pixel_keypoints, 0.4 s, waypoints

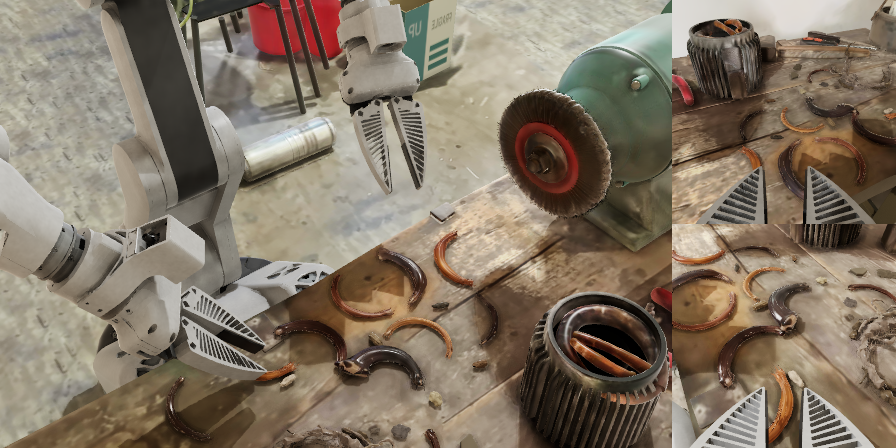R -95 148 911, 67 49 56, 11 69 -72, 27. L 84 -57 1041, 20 96 -18, -97 16 -18, 32. Base. Camera 770, 0 -73 -69

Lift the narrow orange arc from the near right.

R347648516429692513430737516 L546303500544439500587429500 B500500499
